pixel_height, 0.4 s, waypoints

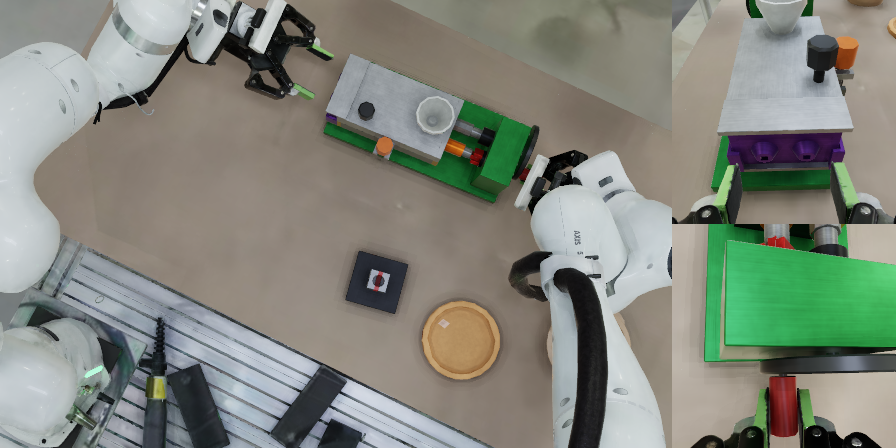R 316 1269 218, -36 83 44, 37 -31 88, 20. L -25 1228 373, 83 43 -37, -40 -1 -92, 64. Camera 1325, 0 99 11, 100 0 0

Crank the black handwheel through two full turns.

R532178053500501500485 L318076096501499499501
